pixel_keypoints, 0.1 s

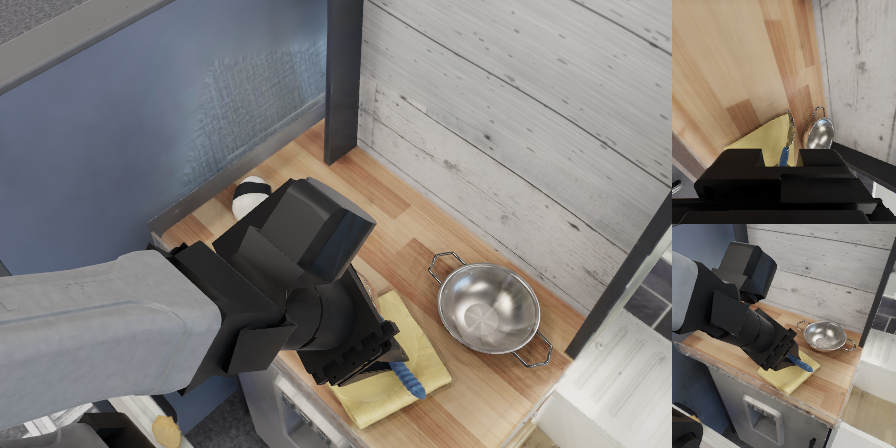R 52 121 601, 46 16 87, 75 -59 -29, 10. Camera 598, 0 -57 -82

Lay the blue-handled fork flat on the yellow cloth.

R501712518550721513566702519
